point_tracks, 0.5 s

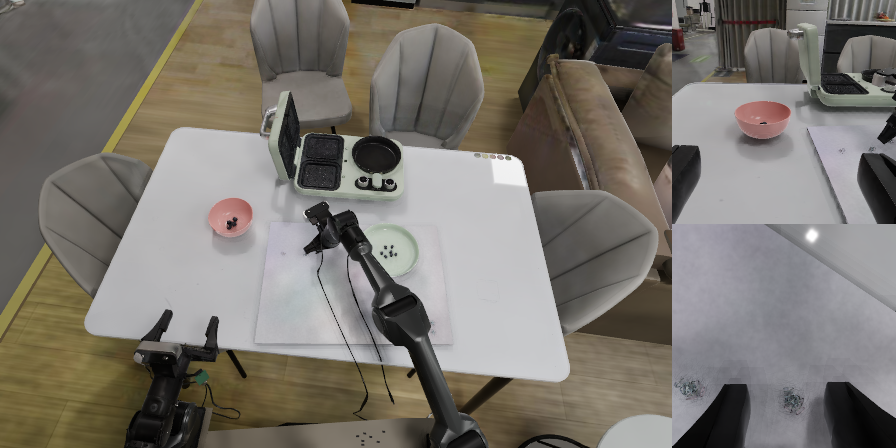R -33 54 1162, -23 25 94, 84 -44 32, 38. L -314 207 859, 12 -78 62, 99 13 -3, 84. Camera 1029, 3 -56 -83
0: (334.1, 233.1, 1.049)
1: (316.4, 246.9, 1.153)
2: (333.2, 237.8, 1.172)
10: (169.7, 376.0, 0.785)
11: (214.3, 322.9, 0.857)
12: (167.0, 316.4, 0.860)

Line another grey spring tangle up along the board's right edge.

0: (335.8, 235.3, 1.064)
1: (317.9, 249.6, 1.166)
2: (334.0, 240.2, 1.186)
10: (169.7, 376.0, 0.785)
11: (214.4, 322.9, 0.857)
12: (167.1, 316.4, 0.860)
